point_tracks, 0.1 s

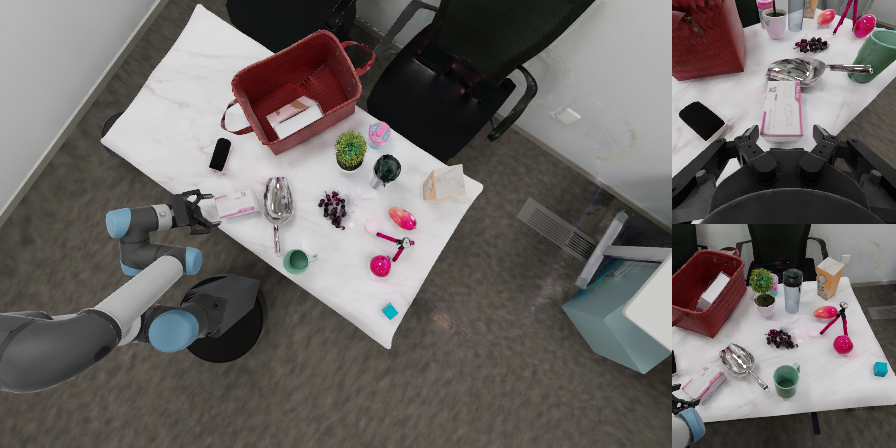R -408 -48 1071, 65 -16 74, 29 96 -4, 84. Camera 1154, 1 -4 -100
0: (179.1, 214.8, 0.982)
1: (211.0, 195.1, 1.073)
2: (219.5, 224.5, 1.069)

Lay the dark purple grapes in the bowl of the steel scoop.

0: (200.1, 212.7, 0.946)
1: (229.7, 196.6, 1.047)
2: (236.4, 222.9, 1.044)
